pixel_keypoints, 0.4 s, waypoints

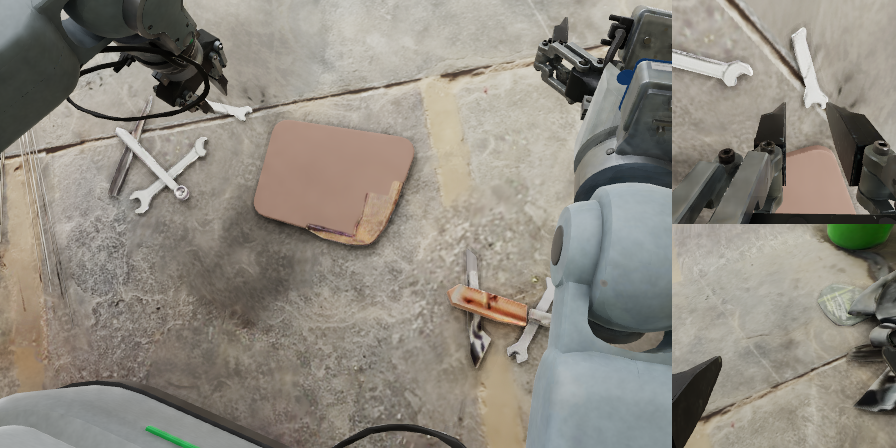R 266 -182 633, 26 -69 68, 97 20 -17, 101. L -152 -157 862, 13 18 97, 54 -84 8, 26. Camera 855, -13 -18 -97

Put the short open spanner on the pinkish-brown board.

L349255524388285522376339519
